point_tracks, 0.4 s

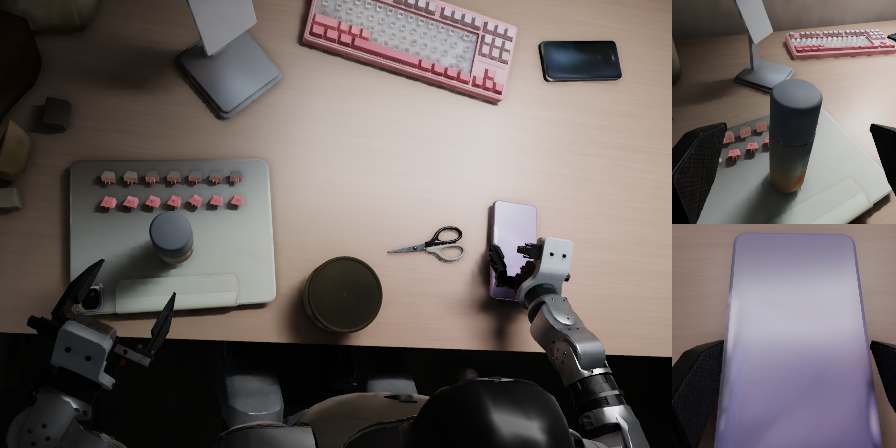R 297 43 957, -7 -59 80, 97 13 19, 79. L -223 67 644, 34 -81 48, 90 43 9, 82. Camera 884, 23 -16 -96
0: (542.2, 301.3, 0.861)
1: (488.4, 246.5, 0.948)
2: (543.4, 254.1, 0.966)
10: (74.9, 386.6, 0.587)
11: (177.7, 304.1, 0.649)
12: (92.3, 265.0, 0.640)

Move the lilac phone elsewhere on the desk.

0: (550.0, 300.8, 0.855)
1: (502.7, 244.5, 0.943)
2: (546.9, 252.2, 0.958)
10: (74.9, 386.6, 0.587)
11: (177.8, 304.1, 0.649)
12: (92.3, 265.0, 0.640)
